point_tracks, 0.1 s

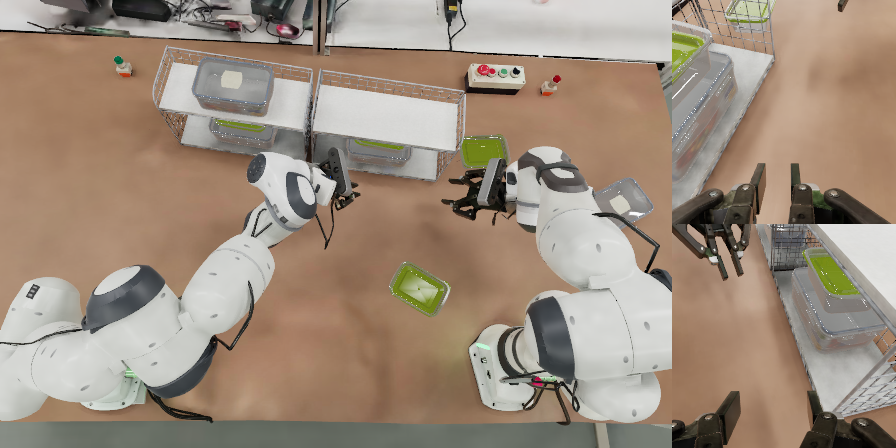R 313 -91 1140, -70 -15 70, 36 -92 17, 59. L 51 -95 1160, 64 9 76, 19 94 -27, 24. Camera 1176, 5 -29 -95
0: (490.5, 195.6, 1.056)
1: (444.4, 204.3, 1.134)
2: (453.4, 178.5, 1.147)
10: (326.0, 183.4, 1.069)
11: (355.8, 197.6, 1.154)
12: (352.6, 183.1, 1.166)

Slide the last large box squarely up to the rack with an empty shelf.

0: (518.4, 192.4, 1.051)
1: (472.0, 205.9, 1.132)
2: (477.7, 179.0, 1.145)
10: (328.6, 183.4, 1.062)
11: (354.2, 196.7, 1.156)
12: (353.2, 190.1, 1.162)
